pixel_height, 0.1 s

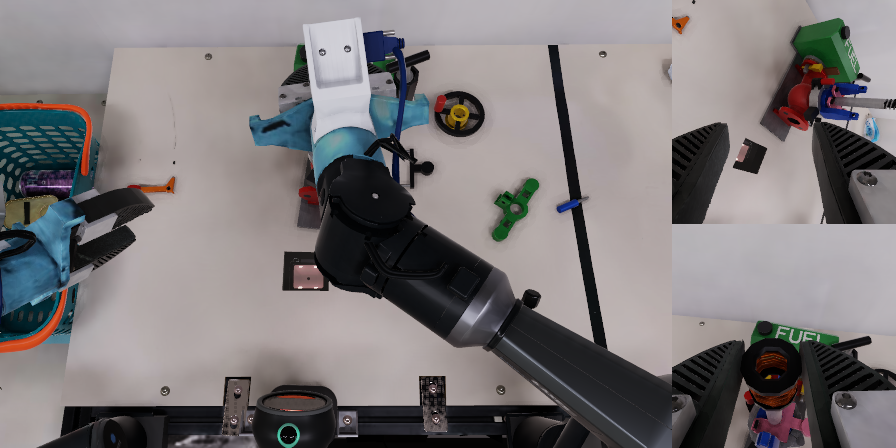R -7 438 296, -11 50 86, 99 -2 13, 36. L -234 501 152, 48 63 61, 57 -75 33, 57. Camera 709, -1 96 28, 100 1 0

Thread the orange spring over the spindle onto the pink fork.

R332078266500499500464 L130221208500500500501
